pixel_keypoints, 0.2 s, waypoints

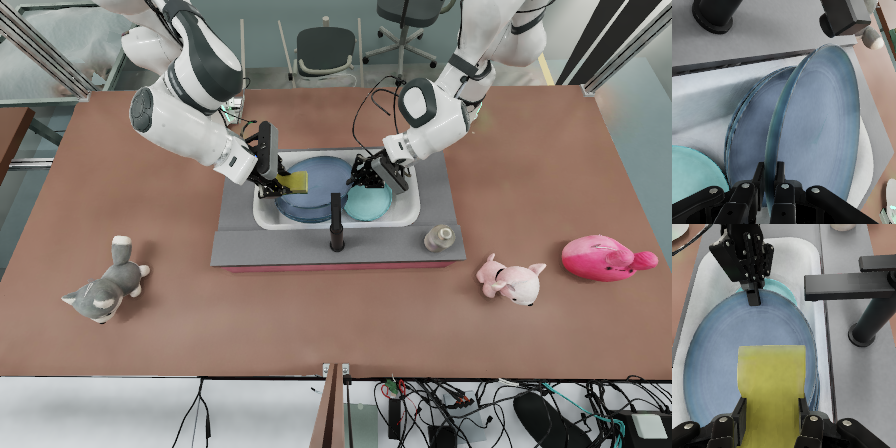R -131 -110 705, 52 21 83, 5 96 -28, 43. L 48 -129 812, -71 34 61, -68 -56 -47, 13. Camera 937, -2 -34 -94

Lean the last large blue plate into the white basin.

R408428473444445472444458487 L542423511508446511512454501
